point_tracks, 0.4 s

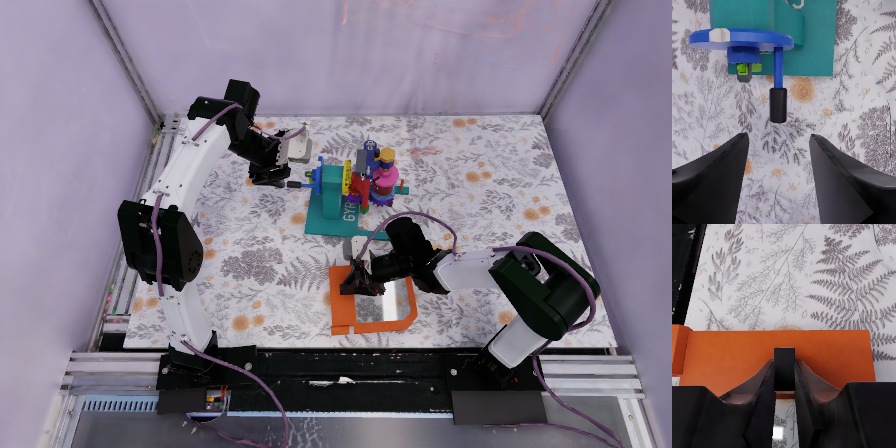R 22 143 963, -90 29 32, -7 -83 56, 14. L -116 -113 952, 62 30 72, -9 95 -31, 45. Camera 965, -1 -51 -86
0: (396.2, 274.0, 0.925)
1: (346.4, 294.3, 0.953)
2: (345.2, 280.6, 0.972)
10: (241.9, 150.7, 0.865)
11: (282.2, 186.6, 0.942)
12: (285.9, 160.3, 0.962)

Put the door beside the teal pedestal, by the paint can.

0: (394.7, 270.0, 0.917)
1: (343.8, 287.1, 0.947)
2: (343.0, 279.0, 0.958)
10: (242.0, 150.8, 0.865)
11: (282.3, 186.6, 0.942)
12: (285.9, 160.5, 0.962)
